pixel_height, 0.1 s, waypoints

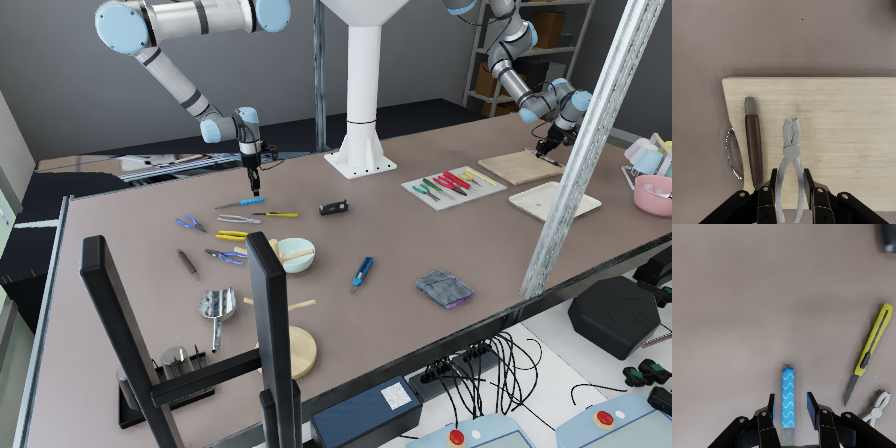R -317 739 1320, 0 100 0, 35 0 -94, 44. L 963 731 1662, -13 94 32, -92 0 -38, 35. Camera 789, 0 56 83, 100 0 0

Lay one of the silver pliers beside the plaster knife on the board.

R255197021500499499499 L540158039500501500465
